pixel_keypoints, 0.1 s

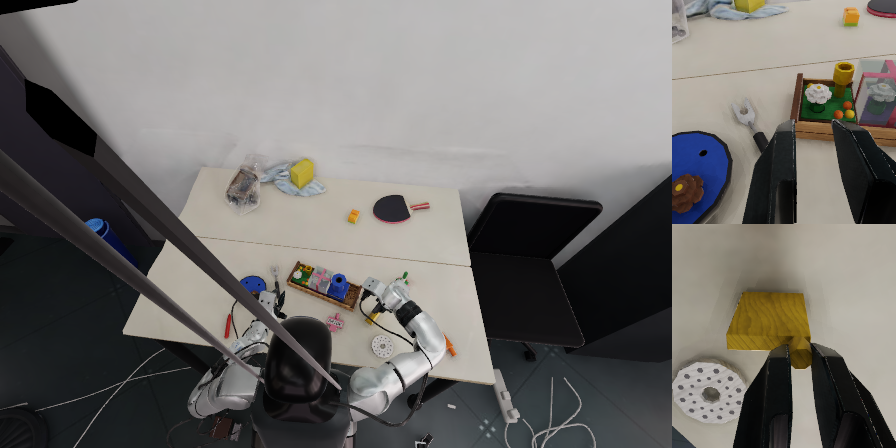R 145 276 992, -17 52 84, 63 -59 50, 12. L -180 219 974, 25 -57 78, 96 23 -14, 21. Camera 1012, 3 -62 -79

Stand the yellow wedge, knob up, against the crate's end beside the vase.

R556606493542628497546621491 L428648500449603501439600499
